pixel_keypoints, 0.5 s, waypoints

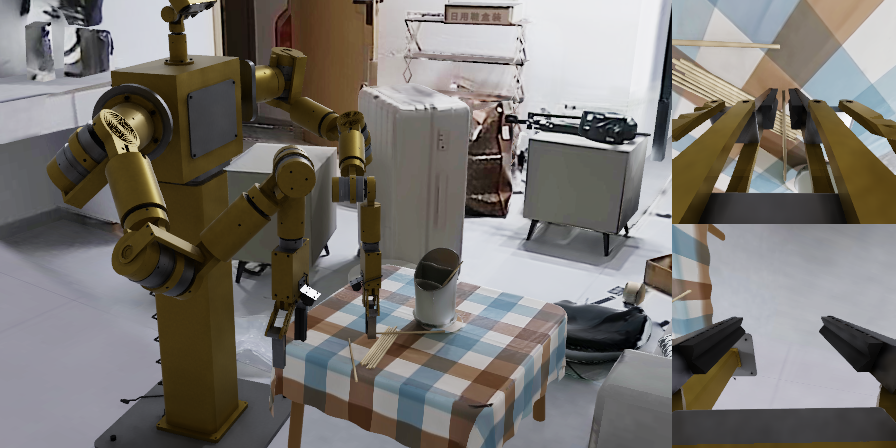R -86 247 1432, -3 94 35, -32 32 -89, 91. L 89 272 1947, 2 95 30, -12 -29 95, 14. Camera 943, 0 -94 -34

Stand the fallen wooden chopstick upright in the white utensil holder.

R455610500465676500443717500 L534594500533656497535661504
